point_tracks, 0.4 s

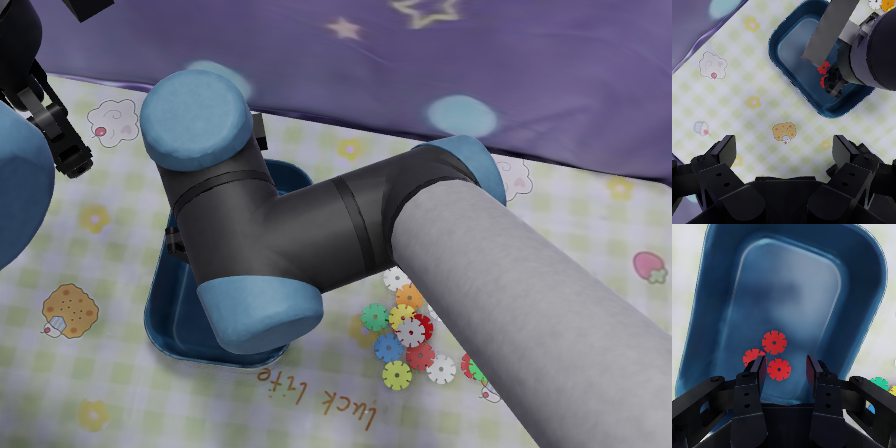R -98 35 751, 0 38 93, 98 -17 7, 37. L -230 -78 560, -1 38 93, 63 72 -29, 85. Camera 802, 0 -37 -93
0: (228.8, 213.1, 0.640)
1: (218.3, 261.6, 0.749)
2: (271.0, 252.4, 0.753)
10: (-21.7, 30.9, 0.449)
11: (82.5, 171.8, 0.545)
12: (15.1, 82.5, 0.575)

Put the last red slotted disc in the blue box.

0: (237.5, 192.5, 0.591)
1: (200.5, 251.2, 0.699)
2: (304.2, 233.4, 0.706)
10: (-21.7, 31.0, 0.449)
11: (82.5, 171.9, 0.545)
12: (15.1, 82.6, 0.575)
